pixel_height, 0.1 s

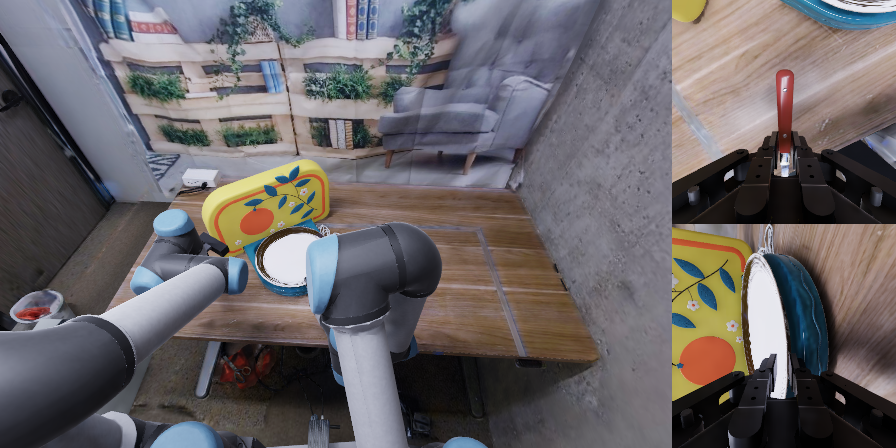R -79 842 526, -39 45 80, 20 89 -41, 14. L -361 800 475, 0 100 0, 85 0 -53, 13. Camera 907, 0 73 68, 100 0 0

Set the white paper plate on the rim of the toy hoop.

R309282067481500491500 L211290106500500500487
